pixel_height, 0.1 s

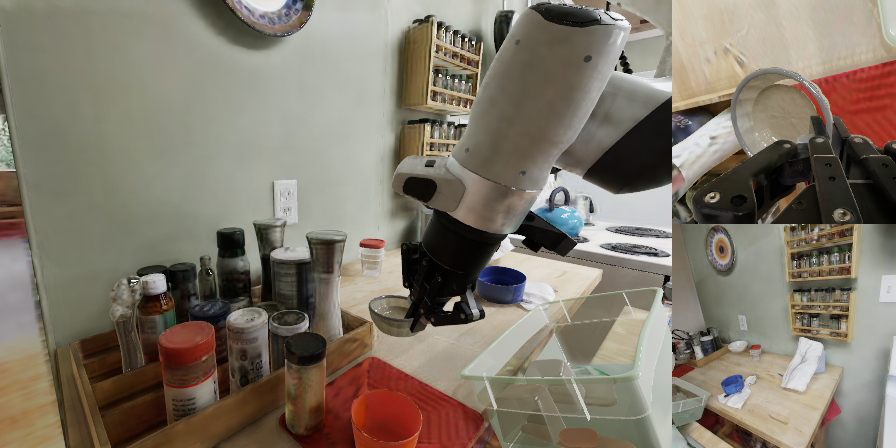R 107 204 392, -21 91 36, 38 42 -83, 10. Camera 310, 0 19 98, 100 -1 0

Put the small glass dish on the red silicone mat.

R425339098504495498491
